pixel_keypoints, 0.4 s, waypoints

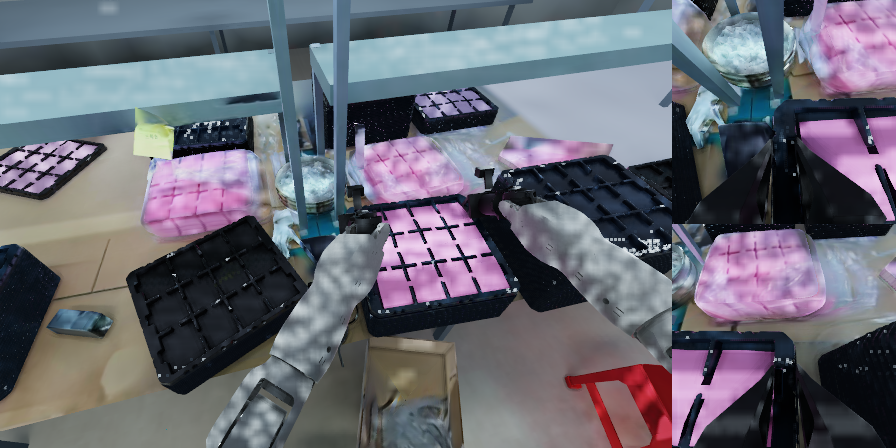R 401 -59 909, -13 -7 99, 98 -13 12, 26. L 49 -4 875, -12 -8 99, 99 -12 11, 27. Base. Head 0 50. Camera 809, 0 -65 -76

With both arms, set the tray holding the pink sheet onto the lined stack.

R657475510628474511634473507 L526507508521501505515502508 B500500500
